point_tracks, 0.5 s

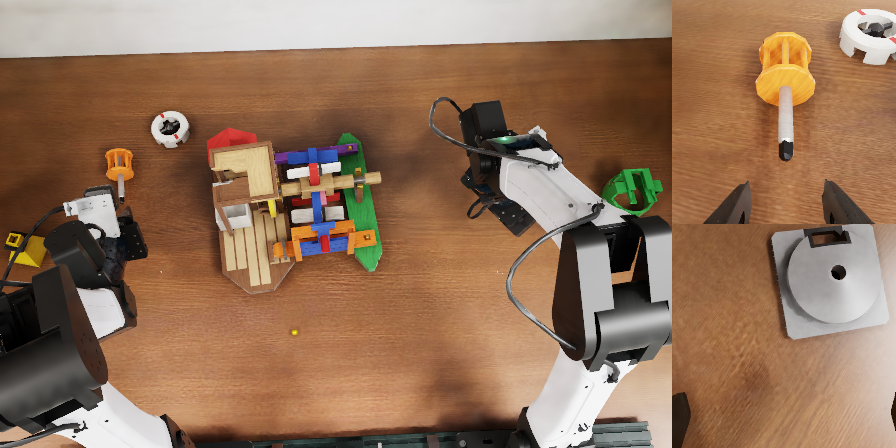R 292 -40 931, 43 17 88, 58 70 -42, 94. L -367 -15 936, -17 -59 79, 98 -18 8, 35. Camera 914, 0 -37 -93
0: (498.8, 183.1, 0.825)
1: (487.5, 177.7, 0.955)
2: (536.3, 224.2, 0.907)
10: (106.0, 261.4, 0.841)
11: (133.8, 212.2, 0.938)
12: (100.6, 217.9, 0.933)

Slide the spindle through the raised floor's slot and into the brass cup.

0: (500.1, 186.5, 0.833)
1: (510.5, 171.7, 0.951)
2: (544.9, 228.6, 0.904)
10: (106.1, 261.4, 0.841)
11: (134.2, 212.0, 0.938)
12: (100.4, 217.9, 0.933)
